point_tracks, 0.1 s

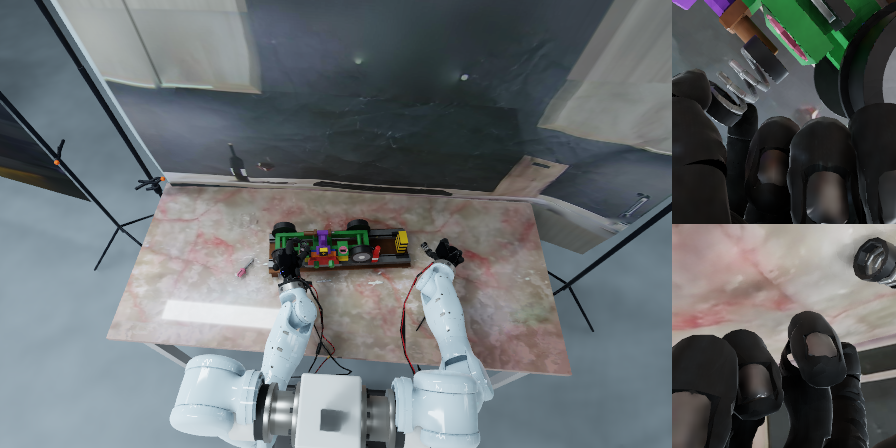R 375 96 1380, -32 -14 94, -89 39 -25, 38, tips -37 -118 202, -11 -165 193, -6 -127 125, 12 -123 117, 18 -112 91. L -112 67 1247, 59 -67 45, -81 -51 29, 22, tips -5 129 210, 9 150 196, 4 121 123, 13 120 110, 29 119 94. Camera 1274, 0 -54 -84
0: (455.4, 256.3, 1.267)
1: (441.7, 246.2, 1.387)
2: (429.0, 252.5, 1.372)
3: (-0.037, -0.118, 0.202)
4: (-0.011, -0.165, 0.193)
5: (-0.006, -0.127, 0.125)
6: (0.012, -0.123, 0.117)
7: (0.018, -0.112, 0.091)
10: (280.0, 269.4, 1.193)
11: (298.5, 240.5, 1.253)
12: (308.0, 247.0, 1.241)
13: (-0.005, 0.129, 0.210)
14: (0.009, 0.150, 0.196)
15: (0.004, 0.121, 0.123)
16: (0.013, 0.120, 0.110)
17: (0.029, 0.119, 0.094)

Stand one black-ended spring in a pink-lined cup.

0: (455.4, 256.3, 1.267)
1: (442.0, 246.0, 1.387)
2: (428.7, 252.7, 1.372)
3: (-0.036, -0.118, 0.202)
4: (-0.011, -0.165, 0.192)
5: (-0.007, -0.127, 0.124)
10: (280.2, 270.2, 1.198)
11: (301.3, 243.2, 1.254)
12: (305.8, 246.4, 1.248)
17: (0.028, 0.119, 0.094)
